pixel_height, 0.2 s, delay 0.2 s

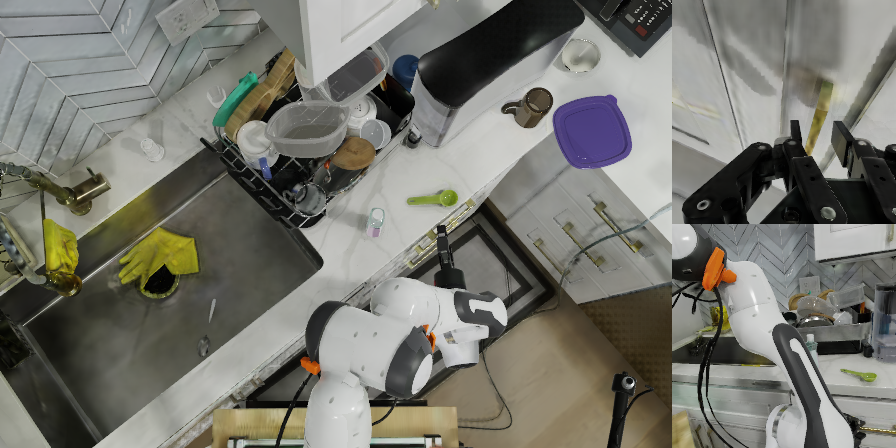R 265 1543 310, -4 32 95, -27 -91 30, 32. Camera 1642, 0 98 21, 100 0 0

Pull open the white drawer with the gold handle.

R445229093500503502499
